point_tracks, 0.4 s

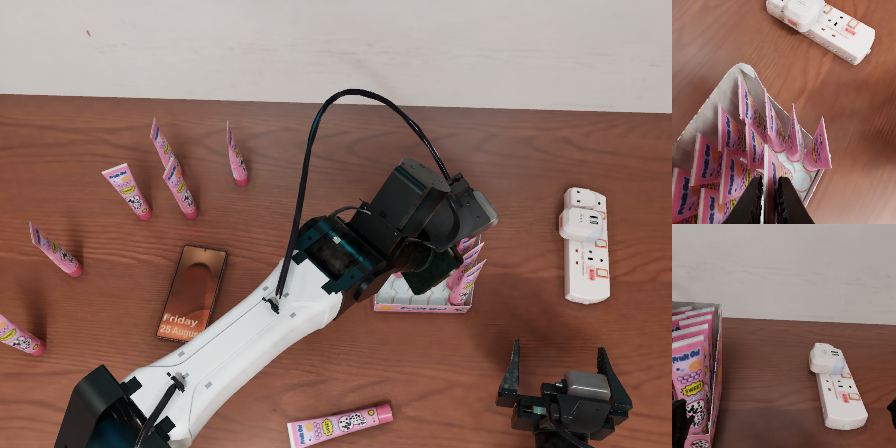R 272 161 680, 16 -86 49, 98 7 -20, 96. L 142 22 723, 61 -1 80, 47 81 -35, 6. Camera 878, 0 -44 -90
0: (561.4, 459.6, 0.621)
1: (508.6, 350.1, 0.692)
2: (608.3, 360.9, 0.669)
10: (397.0, 244.9, 0.627)
11: (450.2, 249.4, 0.718)
12: (439.4, 233.0, 0.727)

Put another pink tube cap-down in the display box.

0: (561.4, 459.6, 0.621)
1: (508.5, 350.1, 0.692)
2: (608.2, 360.9, 0.669)
10: (396.1, 248.1, 0.641)
11: (444.7, 250.9, 0.735)
12: (436.5, 238.6, 0.742)
